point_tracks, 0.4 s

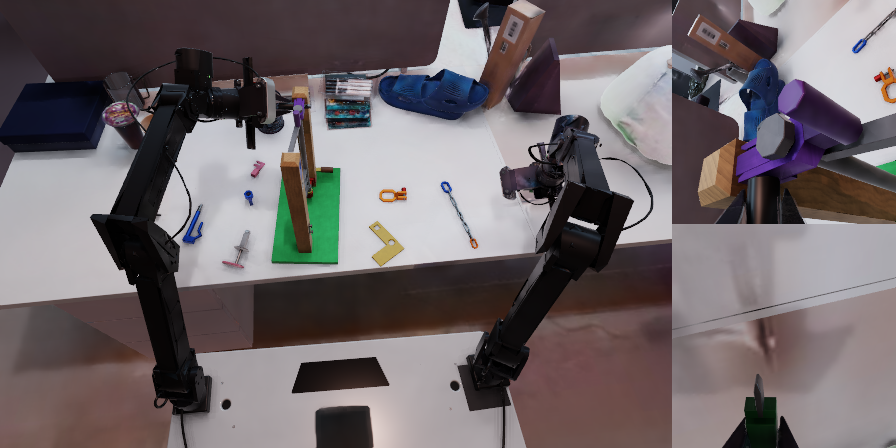R 497 -86 961, 24 23 94, -4 -97 25, 11. L -103 -239 802, 87 -10 48, -1 98 22, 15. Camera 863, -2 -52 -85
0: (553.8, 170.8, 0.847)
1: (541.0, 194.7, 0.957)
2: (538.9, 182.5, 0.964)
10: (226.1, 103.6, 0.744)
11: (285.6, 115.0, 0.806)
12: (285.3, 97.3, 0.798)

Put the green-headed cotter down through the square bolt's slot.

0: (525.7, 148.7, 0.847)
1: (506.1, 154.6, 0.967)
2: (503.6, 146.8, 0.964)
10: (226.1, 103.6, 0.745)
11: (285.5, 111.3, 0.804)
12: (285.3, 101.1, 0.800)
